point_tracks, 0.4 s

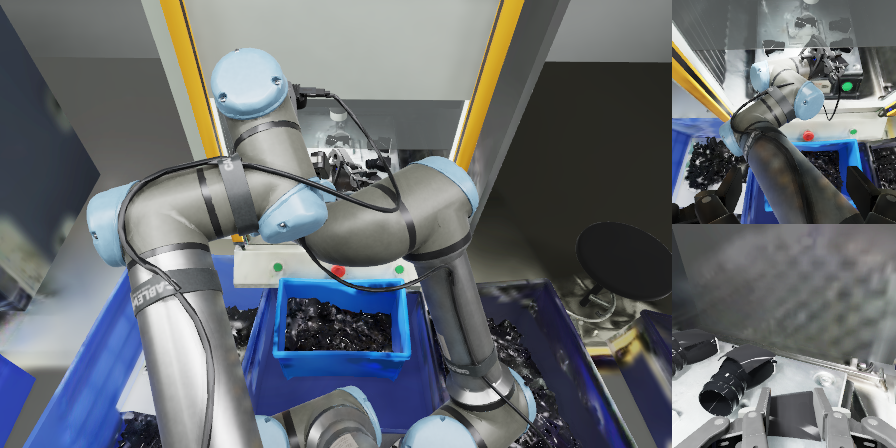R 118 -131 1195, 85 -7 52, 41 72 -56, 40. L -84 -77 717, 3 20 98, 100 2 -3, 87. Camera 844, 1 -64 -77
0: (341.8, 179.9, 1.133)
1: (371.8, 172.6, 1.212)
2: (381.3, 186.0, 1.178)
10: (276.2, 155.0, 0.599)
11: (318.5, 180.3, 0.715)
12: (257.7, 179.5, 0.718)

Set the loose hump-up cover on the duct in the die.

0: (343.5, 170.1, 1.093)
1: (372.1, 162.8, 1.174)
2: (376.6, 166.9, 1.164)
10: (276.2, 155.0, 0.599)
11: (318.5, 180.3, 0.715)
12: (257.6, 179.4, 0.718)
